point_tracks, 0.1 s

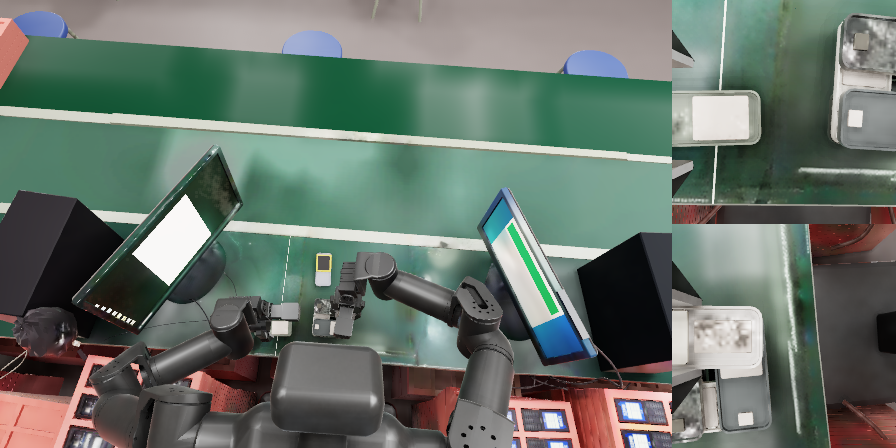R 28 268 1235, -5 57 82, -99 -16 5, 46. L -200 304 1251, 16 41 90, -1 91 -42, 69. Camera 1314, 2 -42 -91
0: (348.4, 296.4, 1.137)
1: (356.3, 315.4, 1.233)
2: (334.4, 311.7, 1.236)
10: (257.2, 315.6, 1.143)
11: (269.1, 339.1, 1.232)
12: (271.3, 309.5, 1.269)

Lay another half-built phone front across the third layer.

0: (346.0, 296.8, 1.138)
1: (351.5, 314.9, 1.235)
2: (335.8, 313.2, 1.237)
10: (255.9, 316.4, 1.145)
11: (267.9, 340.1, 1.234)
12: (270.0, 310.1, 1.272)
